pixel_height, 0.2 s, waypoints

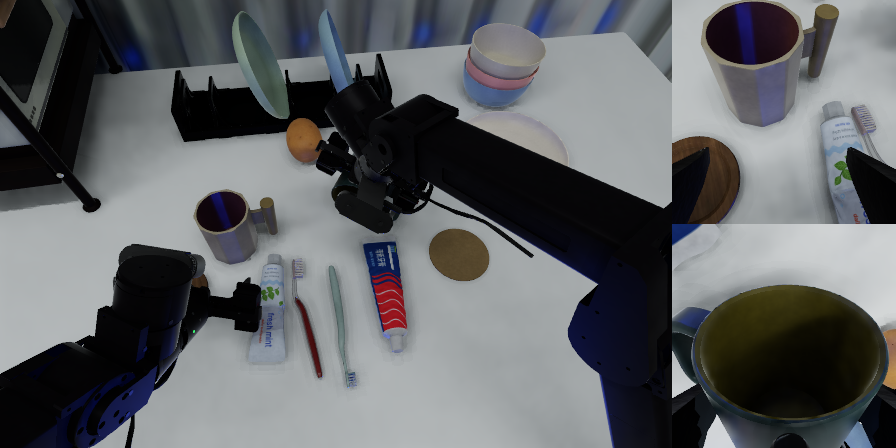R 49 517 421, -6 87 49, -89 -27 36, 81. L -164 509 239, 12 66 74, 99 0 -15, 87. Camera 598, 0 84 54, 100 0 0

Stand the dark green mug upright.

R365168100512540526460 L241316081487487500501
